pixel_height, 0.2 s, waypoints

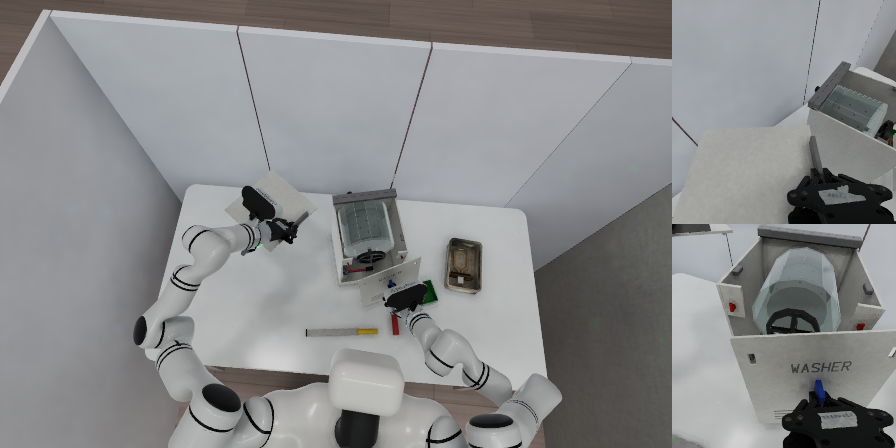R 183 1111 307, -18 75 63, 93 -8 35, 7. L -94 988 437, 43 77 46, 74 -1 -68, 7. Camera 1269, 2 91 41, 100 -2 0

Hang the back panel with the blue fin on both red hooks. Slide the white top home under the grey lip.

R379289139513507514493 L308230320501520500493
